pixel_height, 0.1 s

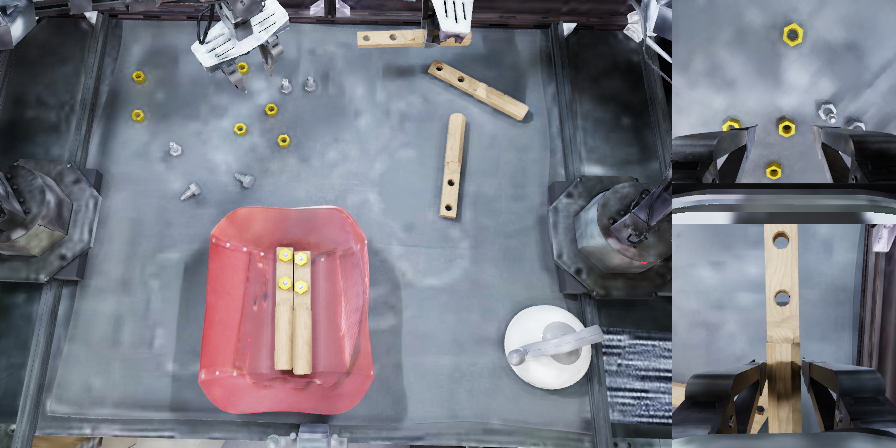R 154 729 565, -25 97 -2, -2 1 100, 26. L -133 754 498, 1 100 -1, 81 -1 59, 44. Camera 831, 0 95 30, 100 0 0

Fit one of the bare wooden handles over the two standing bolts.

R394040092501493500474 L253078074499499501501
